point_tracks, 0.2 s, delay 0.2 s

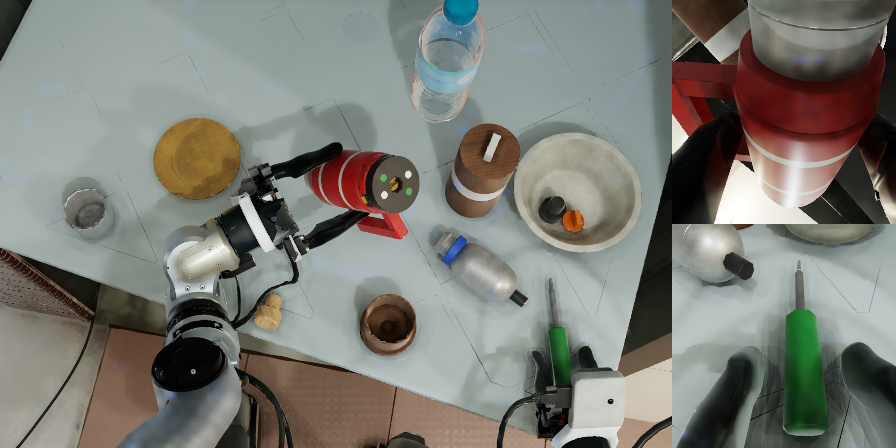R 240 143 923, -5 -75 66, 100 -5 2, 37. L 9 -43 873, 89 -45 5, -41 -84 -35, 59. Camera 937, 0 -30 -95
0: (588.7, 463.8, 0.844)
1: (534.8, 359.9, 0.922)
2: (588.3, 357.2, 0.923)
10: (237.9, 235.5, 0.868)
11: (328.7, 147.6, 0.859)
12: (360.3, 214.8, 0.887)

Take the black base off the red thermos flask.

0: (598.9, 434.2, 0.782)
1: (509.7, 341.8, 0.862)
2: (579.6, 319.4, 0.865)
10: (237.9, 235.5, 0.867)
11: (331.5, 153.3, 0.861)
12: (357.9, 209.8, 0.885)
